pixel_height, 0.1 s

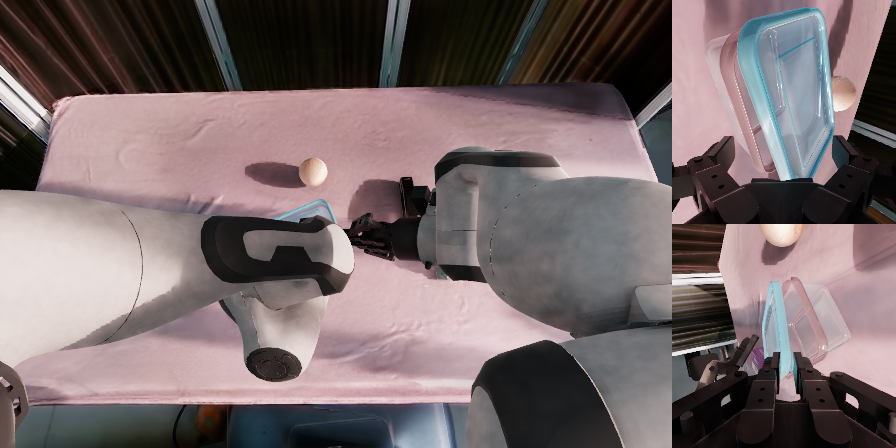R 14 741 294, -84 49 22, 45 87 -21, 12. L -39 769 293, 13 66 74, -16 -73 67, 85. Camera 846, -1 92 40, 100 1 0

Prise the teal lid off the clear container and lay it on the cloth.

R345234121501500499488 L310252111501500500501
